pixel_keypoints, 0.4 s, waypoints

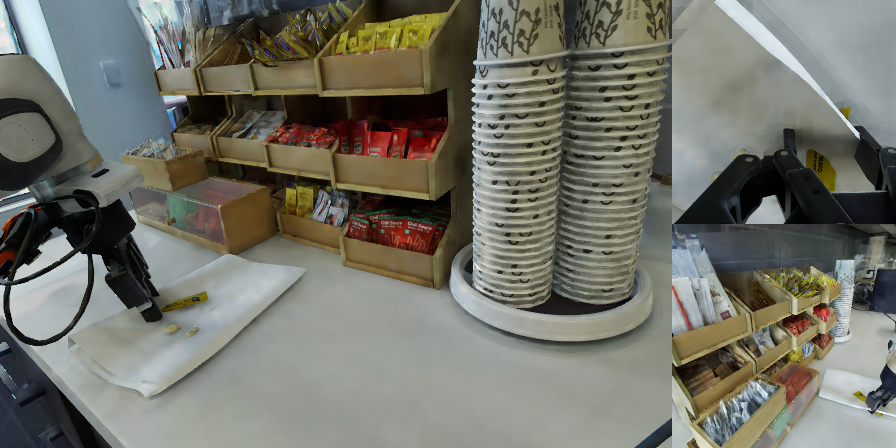R -260 116 630, 31 85 43, -36 -31 88, 47. Camera 333, -12 -92 -38

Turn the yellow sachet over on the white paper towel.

R275523507321644508320611507
